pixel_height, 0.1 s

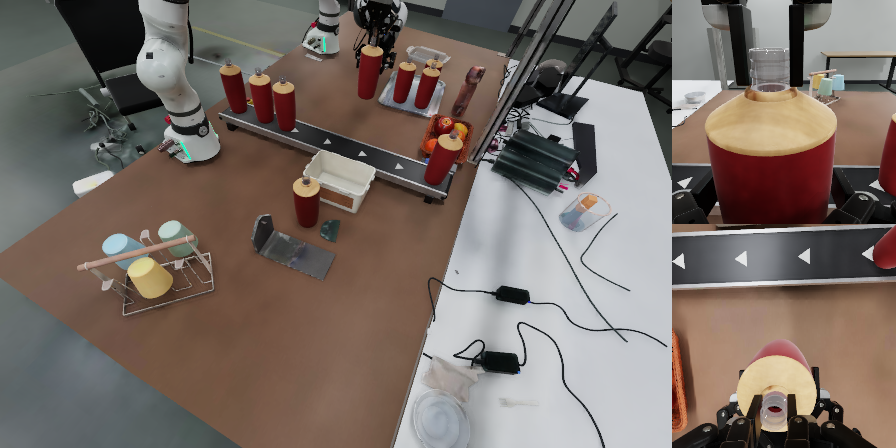R 155 403 1087, 0 100 0, -91 0 42, 24. L 151 496 1079, -40 26 -88, -91 0 42, 88. Camera 772, 5 81 59, 100 -6 0

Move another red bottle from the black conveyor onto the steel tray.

R374041369500500500477 L369069276500500500496
